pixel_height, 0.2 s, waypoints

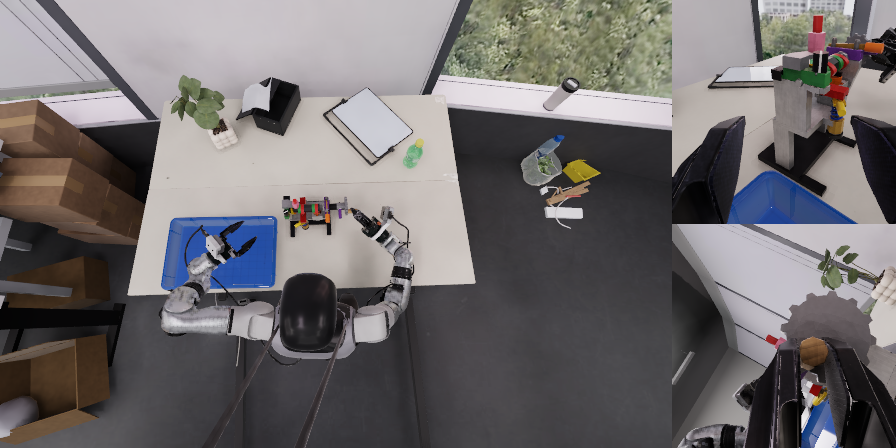R 67 875 318, -76 -33 56, -3 88 48, 13. L -255 854 244, 74 4 67, 67 1 -74, 59. Camera 1053, 1 95 30, 100 -1 0

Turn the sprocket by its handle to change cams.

R354210181501500500487 L247231199500500500501
